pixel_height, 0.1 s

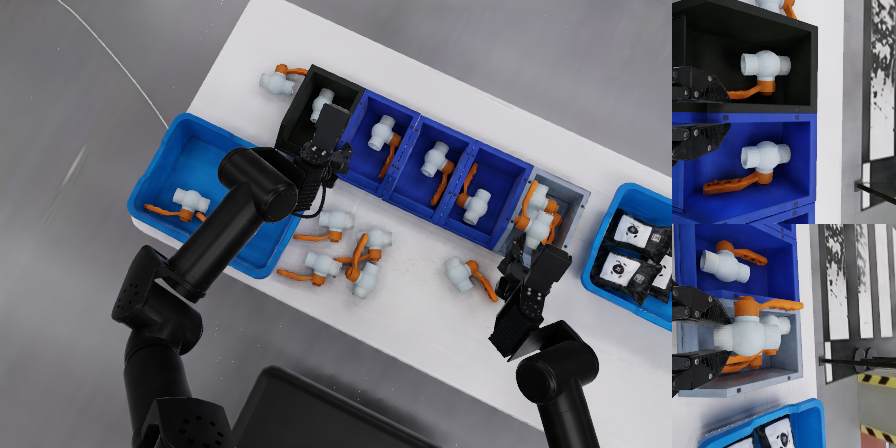R 369 1312 212, 31 68 67, 89 4 -45, 29. L 5 1343 418, 25 82 52, 90 0 -43, 23. Camera 1410, 0 98 19, 100 0 0

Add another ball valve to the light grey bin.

R534245087506504502471 L338148066499500500477
